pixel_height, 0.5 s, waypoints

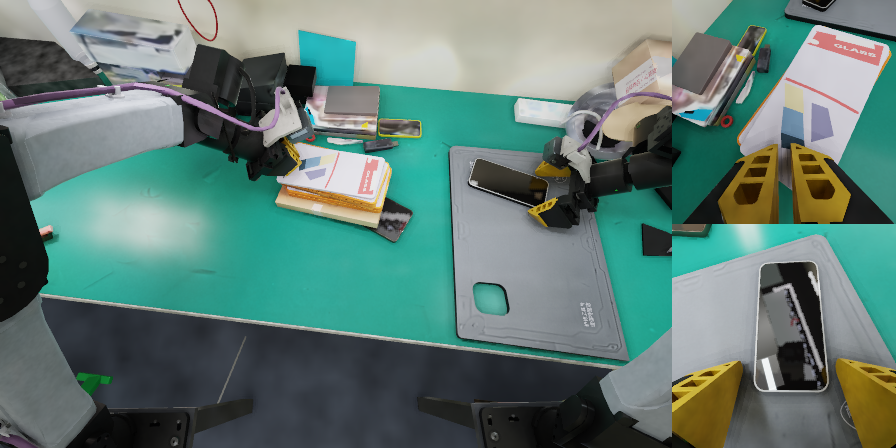R 391 544 332, -59 77 24, 39 2 92, 92. L -75 490 366, 66 73 21, 27 3 -96, 7. Camera 568, 0 90 43, 100 0 0

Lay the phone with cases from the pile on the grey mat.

R539186075500501500501 L291169061493498505499
